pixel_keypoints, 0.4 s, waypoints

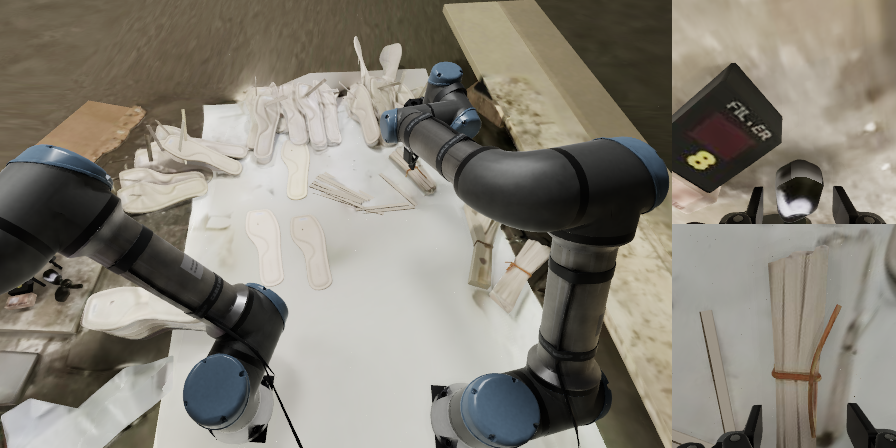R 256 -189 1143, -2 54 84, 86 -43 29, 60. L -737 131 958, 42 65 63, 43 -75 50, 50. Camera 929, 1 -54 -84

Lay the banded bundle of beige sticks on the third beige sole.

R586386541570433539588420536 L170533500226561498206590502
